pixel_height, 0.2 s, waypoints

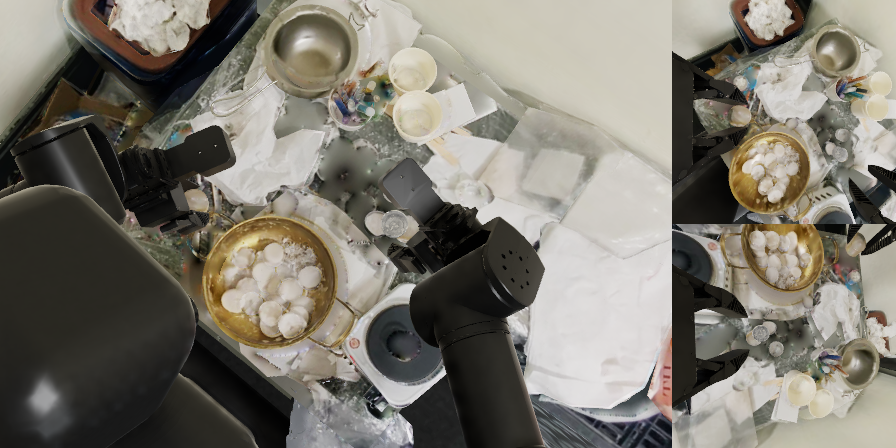R 108 1275 261, -24 94 25, 72 0 70, 56. L -195 1257 302, 25 96 10, 34 1 -94, 39. Camera 1351, 0 98 21, 100 0 0

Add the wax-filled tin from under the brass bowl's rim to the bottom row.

R419240083501511501501 L216205094498501502495
